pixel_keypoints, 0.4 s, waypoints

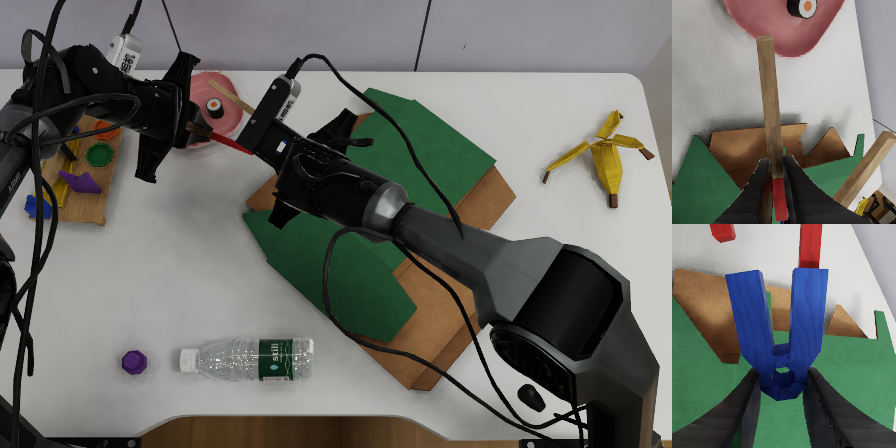R -31 -76 798, -2 -14 99, 57 -82 -10, 26. L -182 -125 809, 38 8 92, 36 -93 -6, 8. Camera 856, 1 -39 -92

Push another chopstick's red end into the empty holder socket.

R475421500472423498481405502 L311315493373340494368361494
